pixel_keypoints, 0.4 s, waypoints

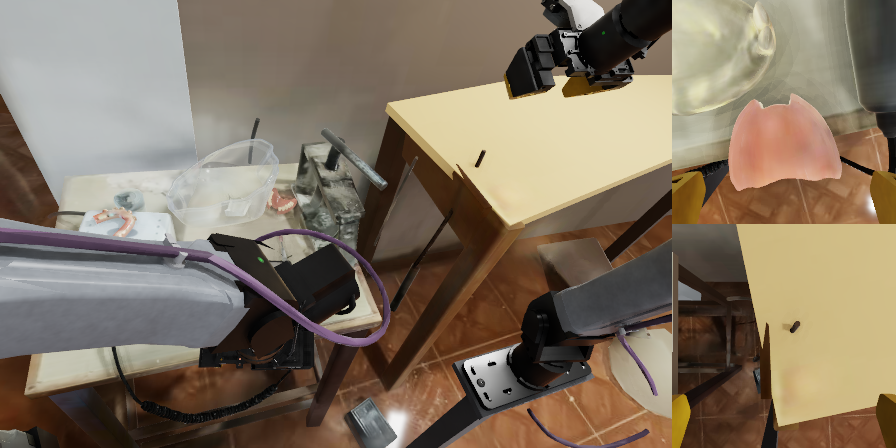R 292 -190 567, -28 23 93, 94 -13 31, 93. L -102 160 533, -18 37 91, 98 5 17, 80. Camera 549, 16 -65 -74

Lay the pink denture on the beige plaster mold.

R785214500673301500735298500 L422668533460682527383683526
